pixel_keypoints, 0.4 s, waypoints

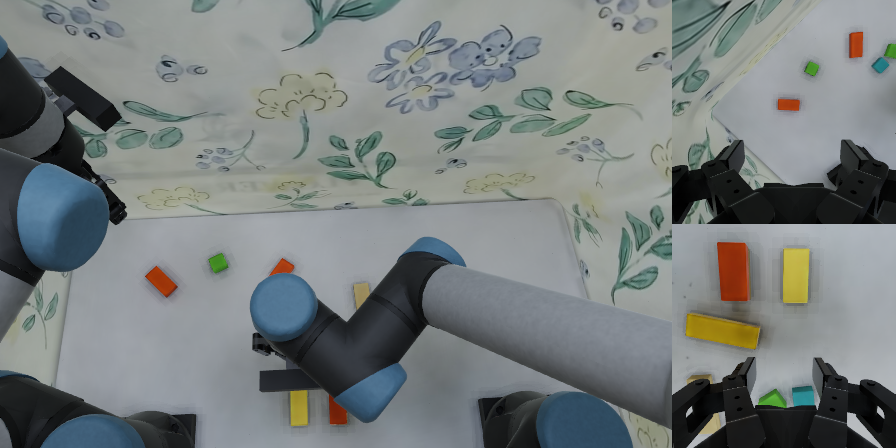R -56 205 837, 2 40 92, -100 5 0, 50. L -323 -35 688, 3 42 90, 79 55 -28, 85. Camera 931, -2 -40 -92

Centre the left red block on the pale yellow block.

R519478462537524467497527467 L214388500
